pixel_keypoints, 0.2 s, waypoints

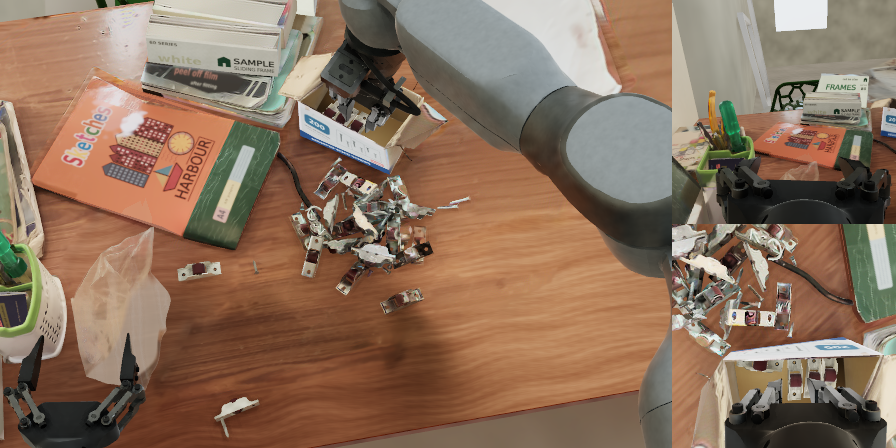R 30 -137 1136, -6 30 95, -85 -52 12, 31. L -263 122 889, -4 -76 64, 100 -2 5, 89. Camera 1006, 0 -41 -91

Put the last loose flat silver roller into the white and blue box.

R531287501538362501509337500
